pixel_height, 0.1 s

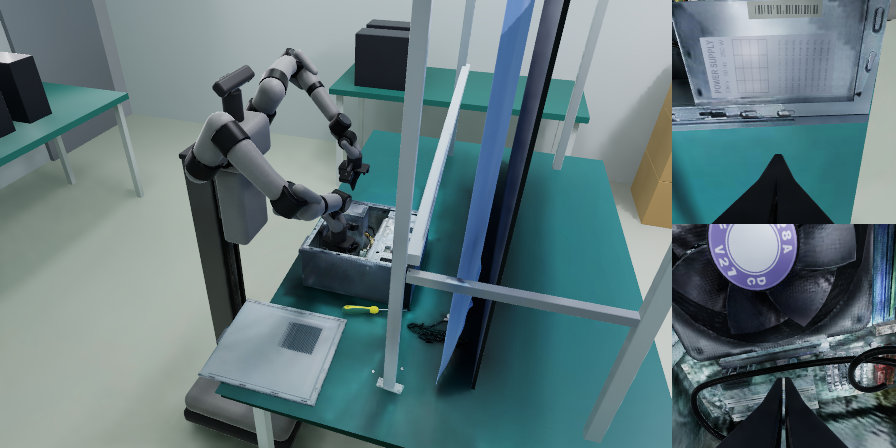R 9 1078 1355, 0 100 -3, 86 -2 -51, 1. L 65 937 1615, -2 100 0, -94 -2 35, 0. Camera 1153, 0 56 83, 100 0 0

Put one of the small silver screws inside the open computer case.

R338261067502500501499 L353187216500500500500
